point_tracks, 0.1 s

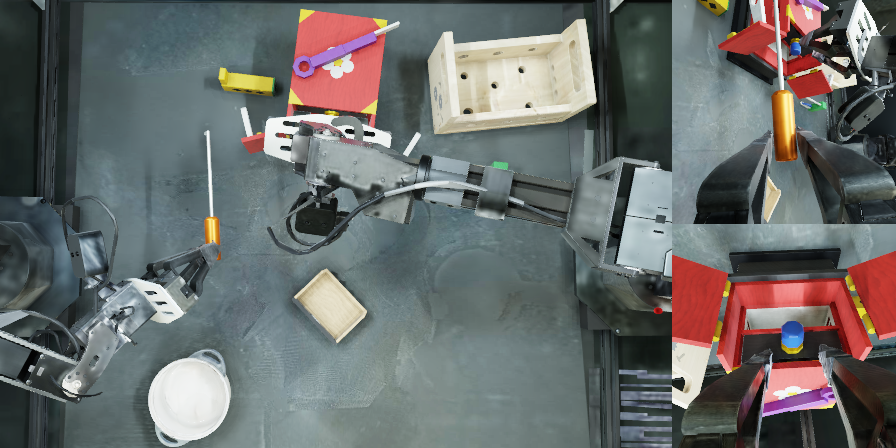R -8 -127 815, 2 -28 96, -99 -13 -2, 33. L -158 33 756, 58 -63 51, 59 -9 -80, 17. Camera 952, 2 -7 -100
0: (326.8, 141.6, 0.700)
1: (349.5, 130.3, 0.815)
2: (309.9, 125.0, 0.814)
10: (133.2, 321.1, 0.695)
11: (213.2, 250.3, 0.741)
12: (200.4, 252.0, 0.770)

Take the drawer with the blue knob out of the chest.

0: (323.8, 142.1, 0.704)
1: (348.1, 131.1, 0.819)
2: (308.0, 126.3, 0.819)
10: (133.4, 321.3, 0.695)
11: (210.4, 250.9, 0.748)
12: (203.4, 251.8, 0.764)
